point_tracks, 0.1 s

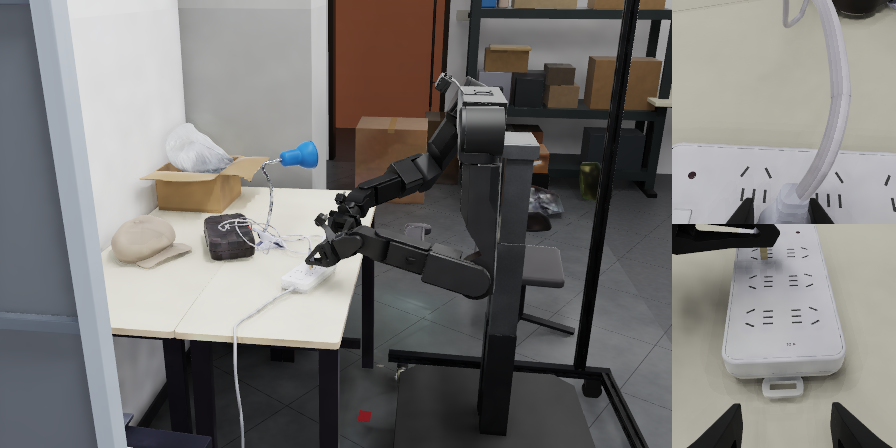R -6 49 2006, -43 68 -59, -88 -16 45, 39. L -70 99 1863, -79 35 50, 40 -30 86, 22. Camera 802, 0 -94 -34
0: (350.8, 213.4, 2.077)
1: (342.7, 241.9, 1.993)
2: (325.5, 238.5, 2.020)
10: (345.4, 244.9, 1.804)
11: (314.3, 256.8, 1.882)
12: (307.7, 262.1, 1.845)

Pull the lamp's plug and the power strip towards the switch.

0: (350.8, 213.4, 2.078)
1: (342.9, 241.9, 1.993)
2: (325.4, 238.5, 2.020)
10: (349.4, 240.8, 1.822)
11: (317.5, 252.8, 1.895)
12: (313.4, 256.0, 1.873)
